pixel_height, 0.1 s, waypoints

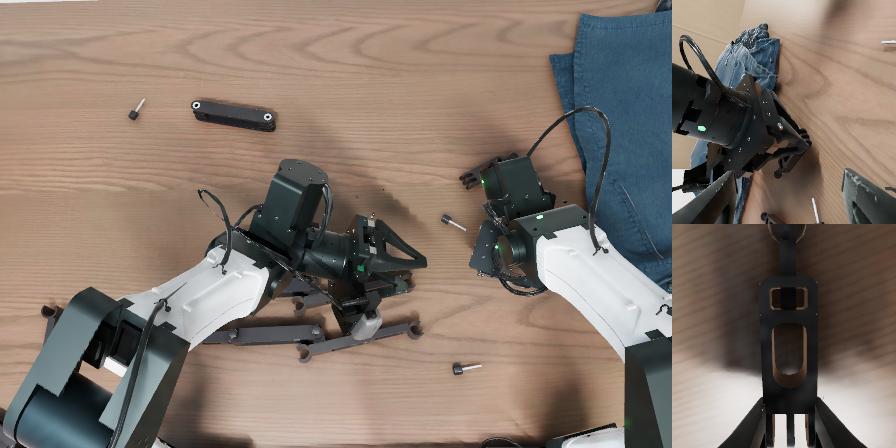R 216 875 257, 7 98 20, 94 0 -33, 21. L 73 778 213, 93 35 -12, -37 86 -36, 52. Camera 907, -2 94 34, 100 2 0

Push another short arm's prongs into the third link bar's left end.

R505248072501499500489 L405278120495498503499
